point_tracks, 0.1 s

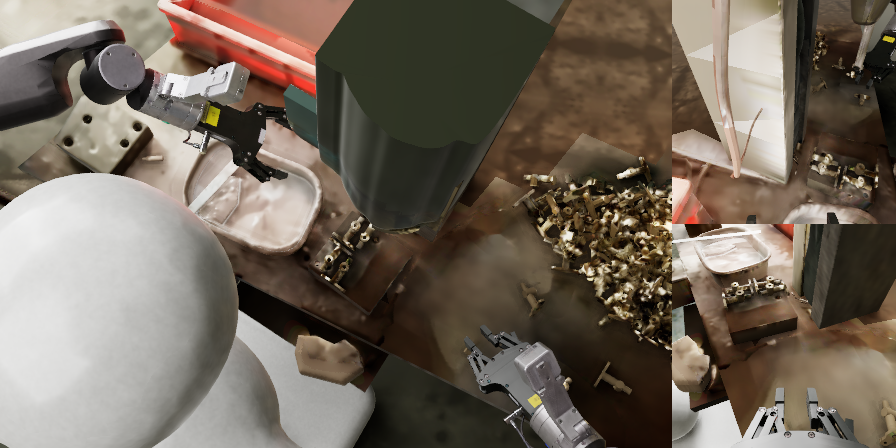R 204 165 1075, -50 -57 65, 82 -56 14, 21. L -75 -106 1080, 80 31 51, -21 95 -24, 68. Camera 1167, 0 -25 -97
0: (538.2, 403.2, 0.997)
1: (469.2, 350.0, 1.072)
2: (492.4, 333.0, 1.078)
10: (207.3, 116.4, 1.019)
11: (275.6, 177.8, 1.069)
12: (289.8, 120.3, 1.090)

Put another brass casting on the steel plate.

0: (571.1, 430.9, 0.998)
1: (504.8, 371.3, 1.075)
2: (529.4, 356.6, 1.080)
10: (207.2, 116.3, 1.019)
11: (275.6, 177.7, 1.069)
12: (289.8, 119.9, 1.091)
